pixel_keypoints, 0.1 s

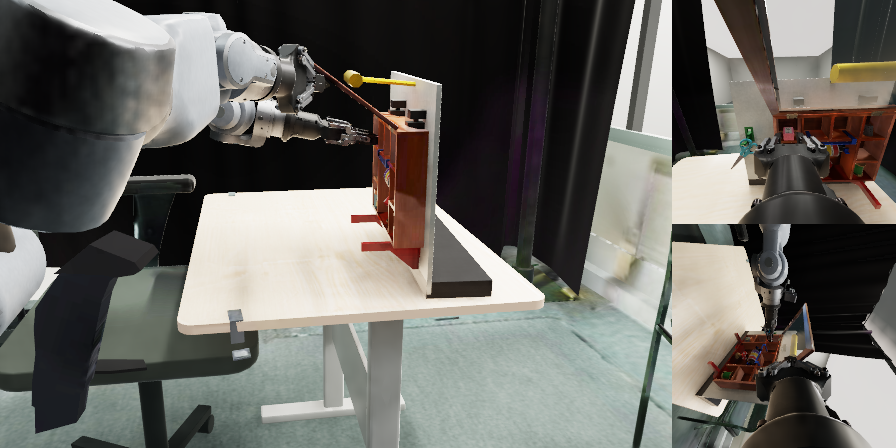R -16 -213 899, 46 -13 88, 6 -98 -18, 0. L 86 -163 1141, 98 17 13, 8 30 -95, 34. Camera 406, 0 -95 -30

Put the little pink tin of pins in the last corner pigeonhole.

L473357498536379495532371500
